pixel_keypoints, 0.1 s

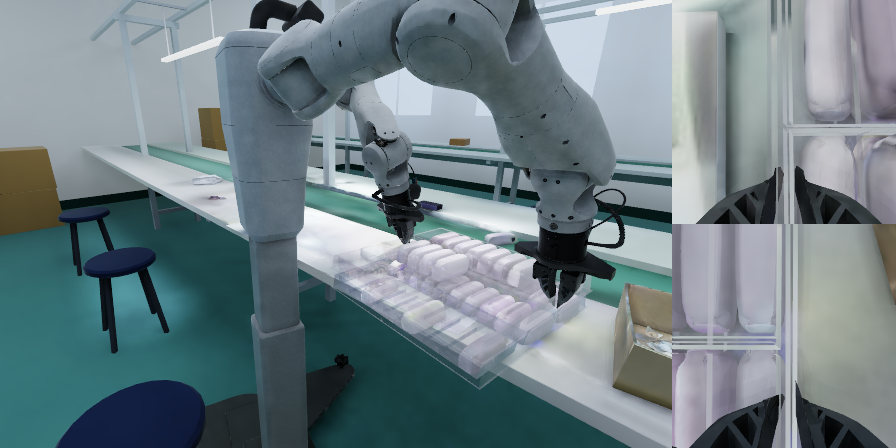R 403 142 625, 19 88 43, 58 25 -77, 12. L 187 48 915, 27 84 48, 58 26 -77, 12. Camera 395, 0 -95 -31

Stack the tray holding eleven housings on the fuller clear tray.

R724532505712612497724618513 L561470504571528508567525498
